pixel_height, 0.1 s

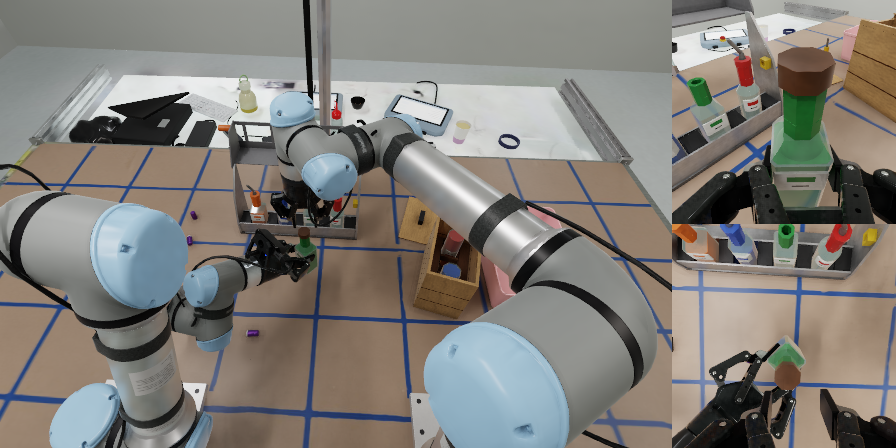R -64 654 531, 1 100 3, 100 -1 1, 46. L -72 787 536, 65 46 61, 68 0 -73, 47. Camera 949, 1 78 63, 100 -1 0

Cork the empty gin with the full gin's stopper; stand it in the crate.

R304222292498502501499 L305252162500500500460
